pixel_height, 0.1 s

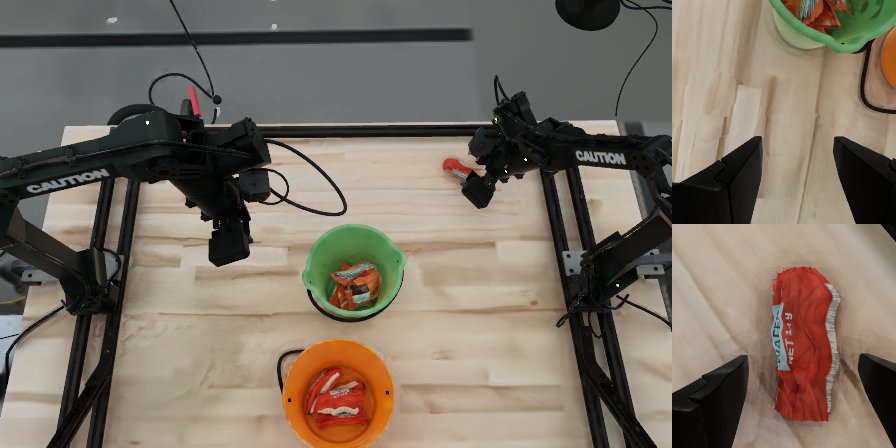R 279 1011 543, -40 88 26, 56 1 83, 59. L -140 808 337, 31 95 -8, 17 -14 -98, 36. Camera 1040, 0 92 39, 100 0 0

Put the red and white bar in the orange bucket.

R471173026500501500501 L246228231
